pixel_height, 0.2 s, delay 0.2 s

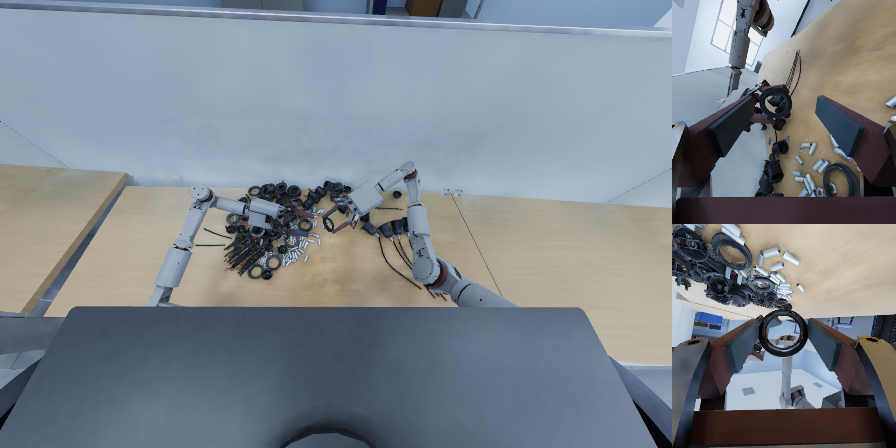R -15 631 360, -81 37 -46, 55 19 -81, 54. L -80 618 345, 96 26 -14, -29 84 -46, 67. Base. Head 0 60. Camera 744, 1 87 50, 100 -1 0

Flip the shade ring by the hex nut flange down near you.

R335234095572446527459 L293239106535531558501 B500500501
